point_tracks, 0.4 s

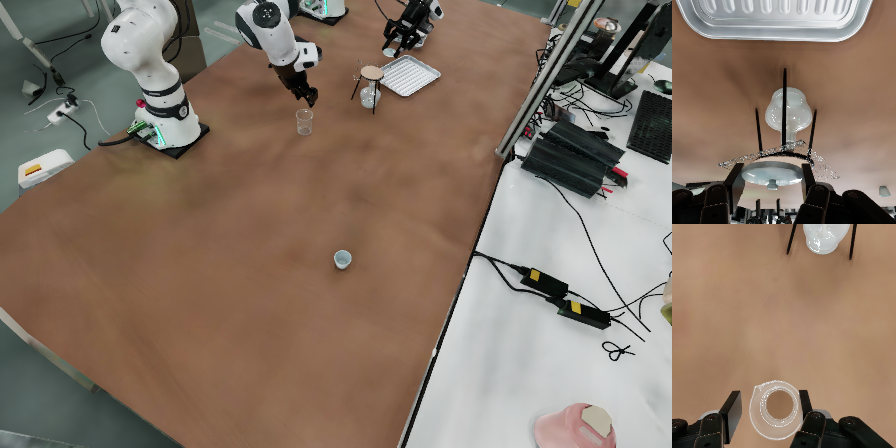R -102 -408 1191, 18 25 95, 79 55 -29, 51. L 198 -627 1314, -55 80 26, 72 60 -35, 51. Camera 869, 7 -57 -82
0: (294.4, 77.0, 1.076)
1: (297.0, 95.4, 1.201)
2: (313.3, 105.0, 1.180)
10: (410.1, 20.5, 1.283)
11: (398.0, 55.9, 1.301)
12: (382.9, 47.4, 1.326)

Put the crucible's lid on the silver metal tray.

0: (296.1, 83.1, 1.090)
1: (294.8, 98.8, 1.220)
2: (319.2, 112.7, 1.188)
10: (416.7, 24.8, 1.364)
11: (400.9, 55.4, 1.387)
12: (394.7, 52.0, 1.398)
